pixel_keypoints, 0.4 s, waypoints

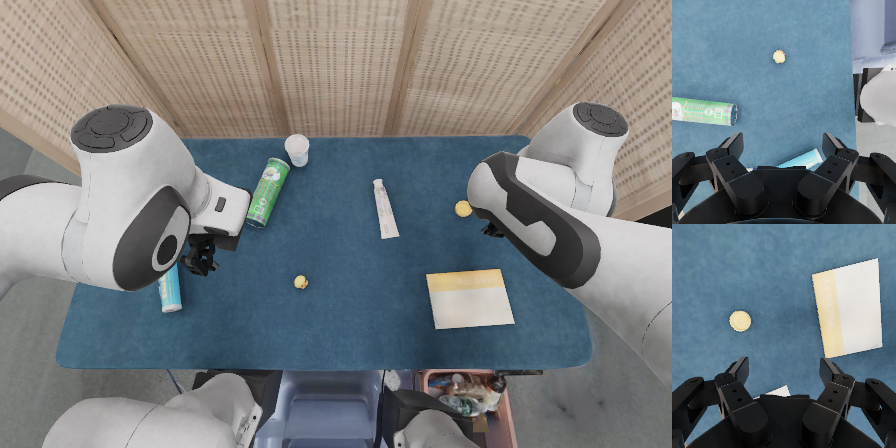R 344 -23 717, 0 35 94, -16 92 -35, 76. L -216 35 594, -3 39 92, -18 90 -38, 85. Camera 877, 0 -35 -94

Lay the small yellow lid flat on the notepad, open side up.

R663424692641436660641480670
